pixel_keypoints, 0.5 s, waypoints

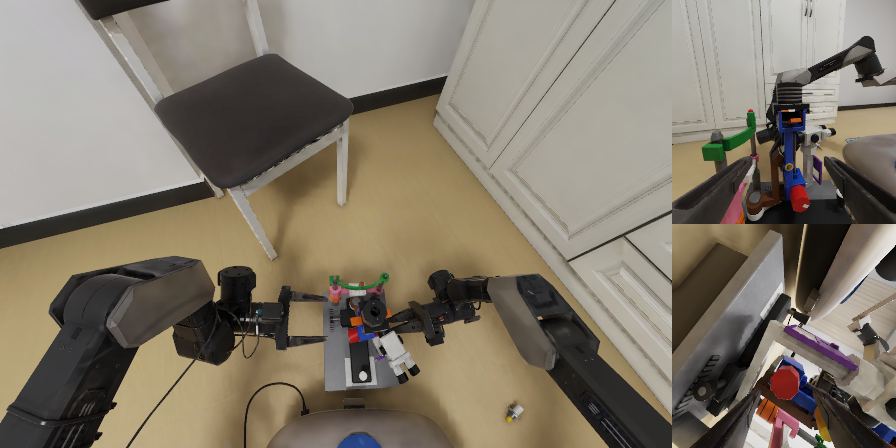R 134 250 621, -97 26 1, -1 1 -100, 50. L -30 195 521, 99 6 14, 1 86 -51, 70. Camera 823, 0 -51 -86

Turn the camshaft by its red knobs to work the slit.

R599633499550644493555659504 L427639499486679495487606501
